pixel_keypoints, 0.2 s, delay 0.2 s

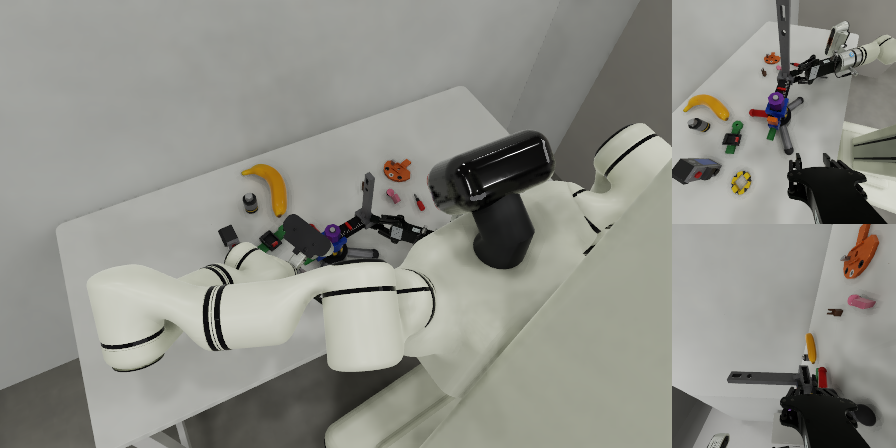R 93 -3 1122, -93 -30 19, -1 56 83, 19. L -37 139 1010, 27 23 93, 76 54 -36, 44. Camera 1035, 0 -56 -83

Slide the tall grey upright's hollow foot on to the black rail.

R586525496536499504536506489 L463589500494612500472585500
